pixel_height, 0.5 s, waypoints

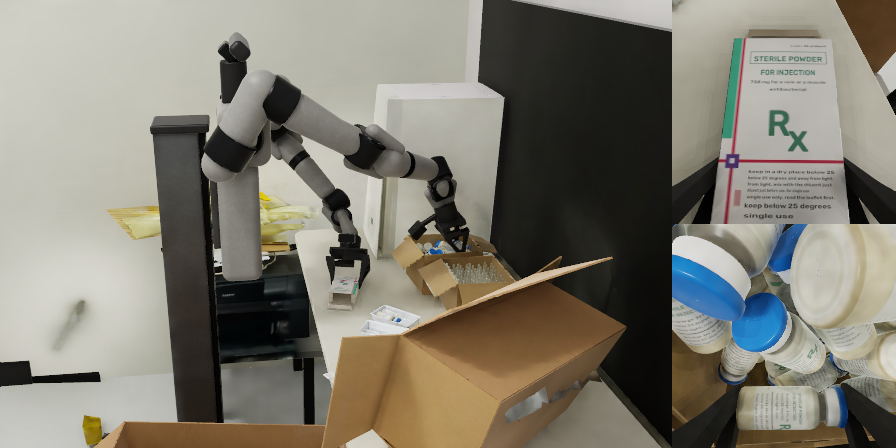R 323 758 1898, 34 94 6, -16 -1 99, 59. L 27 846 1858, -10 67 -74, -99 -1 13, 70. Camera 866, 0 34 94, 100 0 0

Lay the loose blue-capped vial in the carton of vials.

R458247108500499501515 L346283021500500500497
